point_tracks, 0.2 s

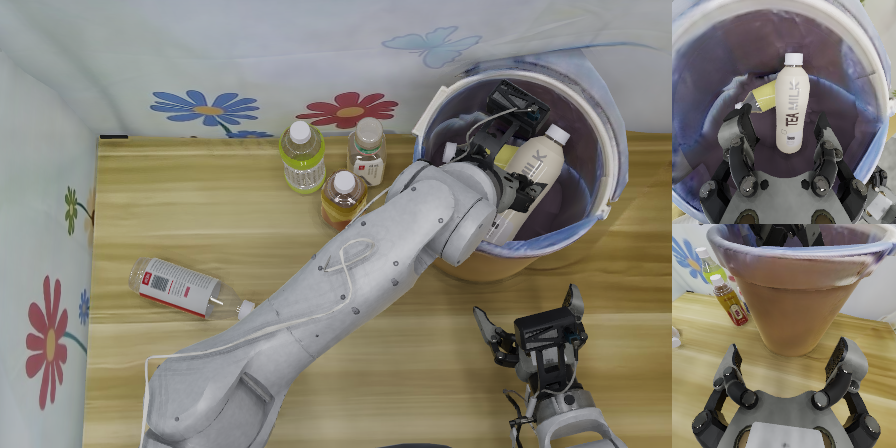R 244 92 1104, -22 -84 49, 97 -23 4, 121. L 227 -70 1087, 48 -24 84, 78 55 -29, 80. Camera 1283, 0 -24 -97
0: (552.5, 378.9, 1.045)
1: (469.6, 306.3, 1.101)
2: (572.1, 281.7, 1.107)
10: (479.7, 189.2, 0.986)
11: (543.6, 191.0, 1.072)
12: (478.8, 150.2, 1.101)

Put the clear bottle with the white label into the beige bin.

10: (463.5, 188.4, 0.948)
11: (530.4, 185.5, 1.036)
12: (459.6, 146.2, 1.064)
